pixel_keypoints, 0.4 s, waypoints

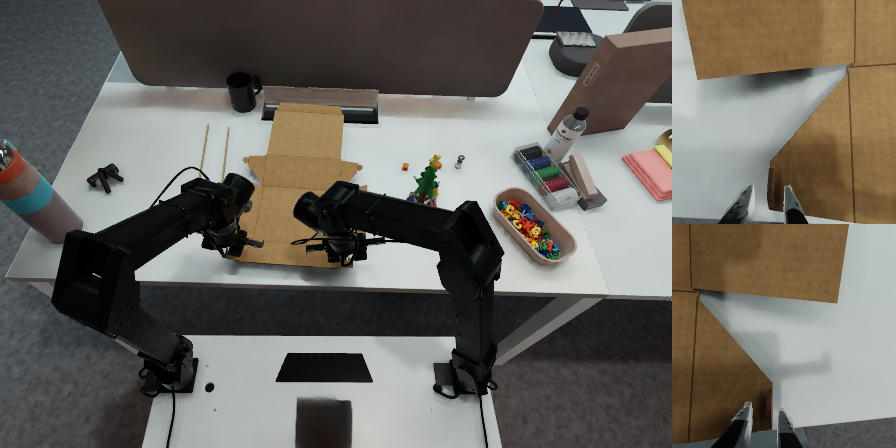R 32 76 918, 16 39 91, 99 -11 -13, 14. L -254 56 921, -19 37 91, 96 25 10, 15. Camera 871, 3 -54 -84

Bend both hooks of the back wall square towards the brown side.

R507482505500509508518508511 L383472506403502509384497512
